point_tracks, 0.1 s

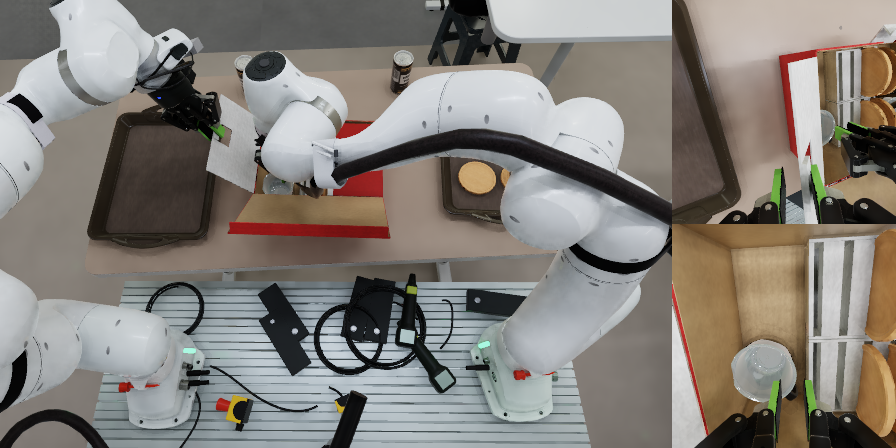R -108 -111 991, 2 42 91, 100 4 -3, 25. L -260 -196 908, 40 45 79, 91 -14 -38, 25. Camera 959, -1 -42 -91
0: (283.1, 145.8, 0.883)
1: (280.0, 176.0, 0.992)
2: (299.3, 176.6, 0.991)
10: (174.0, 92.5, 0.813)
11: (222.4, 129.5, 0.900)
12: (205.3, 134.3, 0.917)

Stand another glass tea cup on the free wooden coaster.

0: (284.0, 148.5, 0.890)
1: (281.1, 178.1, 1.000)
2: (299.9, 178.7, 0.998)
10: (174.0, 92.6, 0.813)
11: (222.4, 129.5, 0.899)
12: (205.3, 134.3, 0.917)
